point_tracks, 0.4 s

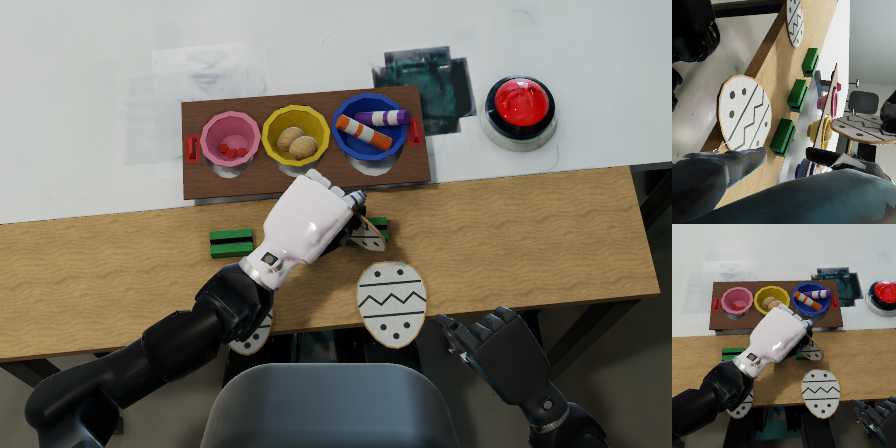R 139 132 1159, -75 -32 57, -35 -55 -76, 28, tips -30 103 170, -36 152 184, -33 98 111, -53 109 113, -68 107 107. L 24 -13 1127, 42 -4 91, 56 -78 -29, 0, tips -25 138 114, -18 167 117, -5 129 78, 15 132 75, 29 136 74. Camera 1215, 0 -37 -93
0: (525.1, 364.1, 1.090)
1: (448.5, 334.8, 1.178)
2: (438.9, 317.4, 1.141)
3: (-0.030, 0.103, 0.170)
4: (-0.036, 0.152, 0.184)
5: (-0.033, 0.098, 0.111)
6: (-0.053, 0.109, 0.113)
7: (-0.068, 0.107, 0.107)
10: (313.0, 216.9, 1.018)
11: (360.0, 207.5, 1.124)
12: (351.0, 220.0, 1.130)
13: (-0.025, 0.138, 0.114)
14: (-0.018, 0.167, 0.117)
15: (-0.005, 0.129, 0.078)
16: (0.015, 0.132, 0.075)
17: (0.029, 0.136, 0.074)

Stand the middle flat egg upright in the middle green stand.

0: (525.4, 364.2, 1.090)
1: (448.9, 335.7, 1.179)
2: (438.5, 316.4, 1.138)
10: (361.5, 230.9, 1.068)
11: (336.8, 203.3, 1.180)
12: (328.0, 215.7, 1.180)
13: (-0.025, 0.137, 0.115)
14: (-0.018, 0.168, 0.117)
